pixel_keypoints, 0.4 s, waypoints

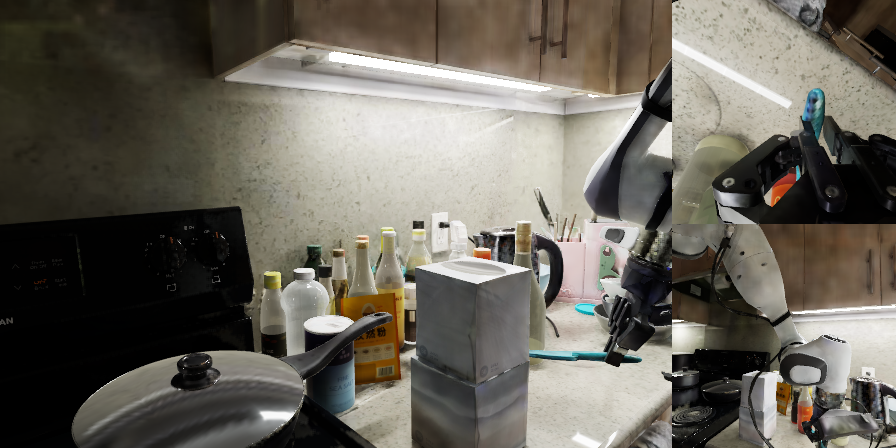R 454 214 703, -23 93 28, -38 18 -91, 18. Camera 396, -3 -99 -13

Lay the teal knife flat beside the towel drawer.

R758615571729695568727702597
